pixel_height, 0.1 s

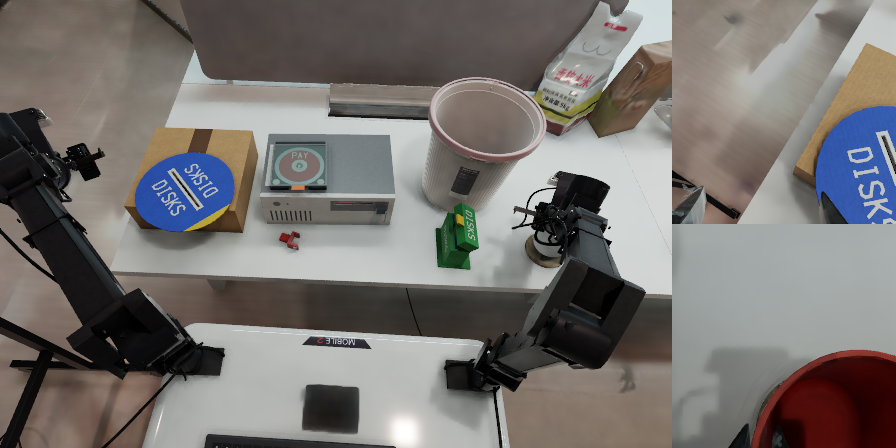R 488 745 499, 29 75 60, 92 -5 -39, 8. L -491 558 473, -34 67 66, 89 0 46, 57. Camera 864, 1 84 54, 100 -1 0

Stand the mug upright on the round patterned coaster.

R547220108497501500492 L064169306500500500499
